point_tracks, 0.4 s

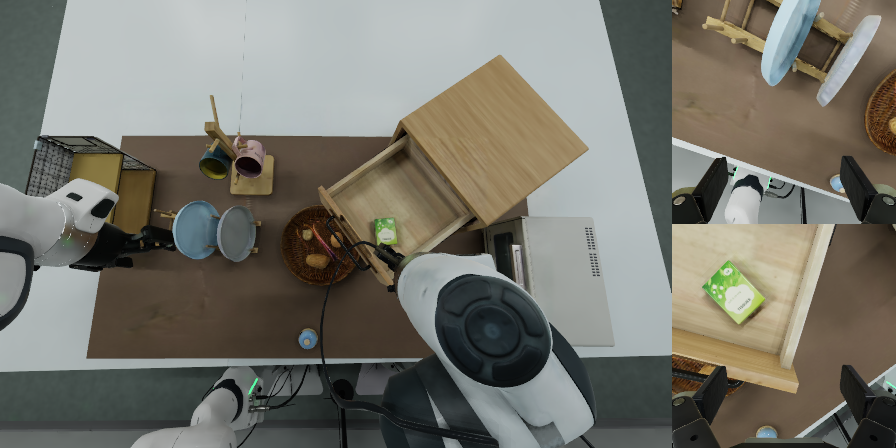R 146 95 494, 12 7 99, 79 60 -14, 87. L -402 68 511, -1 28 96, 92 -37 12, 88. Camera 868, 1 -16 -99
0: (417.5, 277.4, 0.375)
1: (384.2, 253.1, 0.501)
2: (426.0, 284.8, 0.486)
10: (100.5, 244.1, 0.396)
11: (177.6, 245.8, 0.517)
12: (128.0, 264.5, 0.505)

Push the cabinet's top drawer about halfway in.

0: (358.3, 296.0, 0.410)
1: (350.4, 261.3, 0.535)
2: (378.6, 300.8, 0.520)
10: (107.8, 242.6, 0.399)
11: (181.4, 245.0, 0.522)
12: (130.9, 262.7, 0.506)
